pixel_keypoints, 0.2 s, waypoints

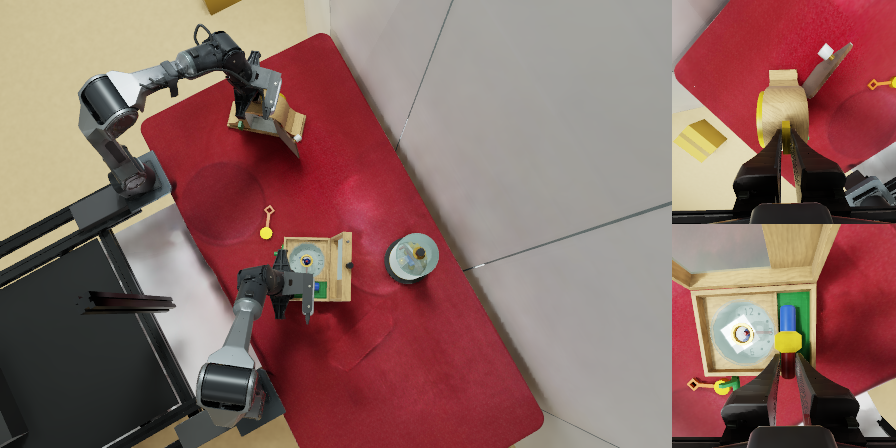R -111 153 1312, 24 14 96, -3 99 -14, 18. L -194 -311 1293, 17 18 97, -20 97 -15, 9. Camera 1397, 0 -16 -99

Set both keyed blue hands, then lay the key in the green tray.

R439593510456587509456605509 L406280500421319500423308499
